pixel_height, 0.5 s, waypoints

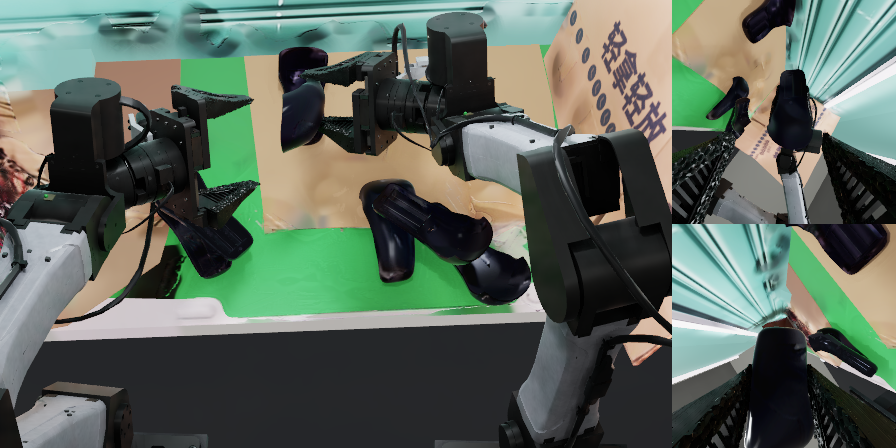R -25 768 621, -90 28 33, 6 83 -55, 53. L -98 735 532, 75 37 56, -1 -82 57, 94. Camera 931, 0 86 51, 100 0 0

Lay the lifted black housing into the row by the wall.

R307104161502496502480 L248141212506505497501
